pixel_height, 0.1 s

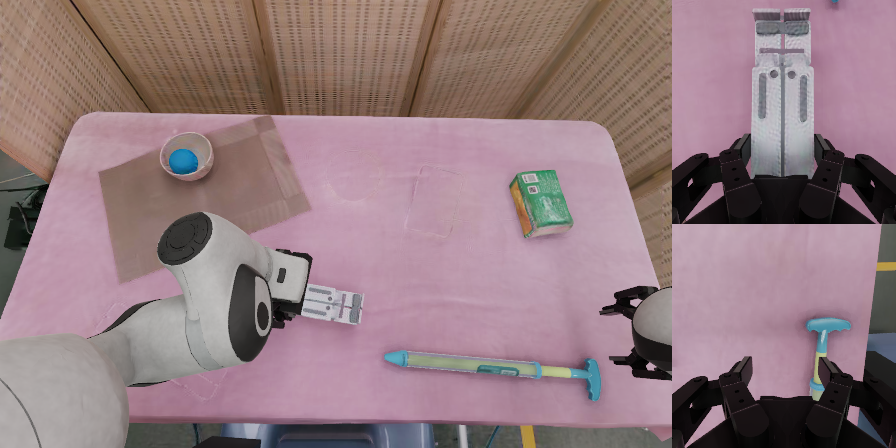R 488 635 49, -3 100 1, -6 1 -100, 68. L -80 685 124, 26 96 -3, -18 2 -98, 61. Camera 762, 1 93 37, 100 -1 0

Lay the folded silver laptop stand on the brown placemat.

R610308117498497502500 L306279078497492501460
